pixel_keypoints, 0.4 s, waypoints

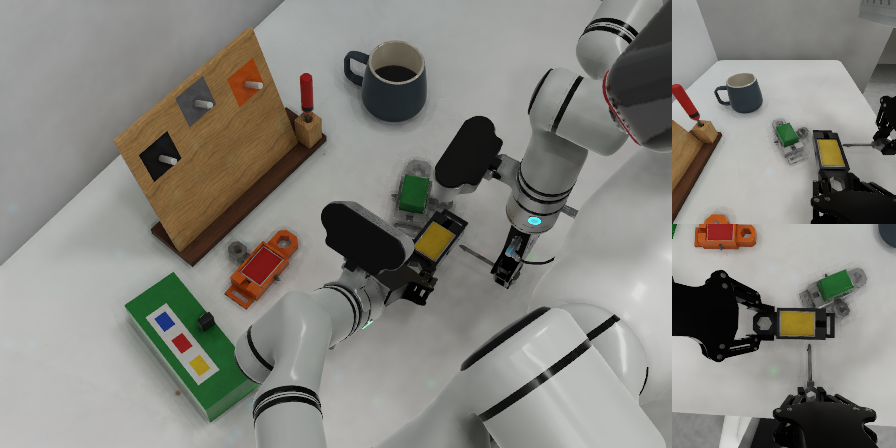R 211 57 1140, -1 50 87, 56 -72 42, 20. L 94 53 1139, 42 -14 90, 80 52 -29, 32. Camera 1079, 0 -50 -87

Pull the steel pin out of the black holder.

R726448533702538532709511528 L583669487622636494592614489
